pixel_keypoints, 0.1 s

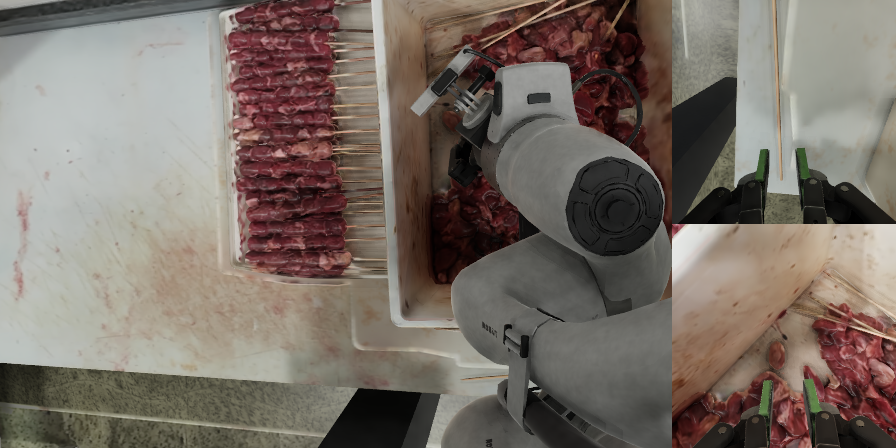R 176 -128 722, -6 -34 94, 62 -75 -23, 30. L 338 206 753, 28 -7 96, -19 -98 -2, 28. Camera 859, -28 8 -96

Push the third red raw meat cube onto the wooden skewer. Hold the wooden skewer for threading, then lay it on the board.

R656381535613369527637327528 L775790498755711498760759498
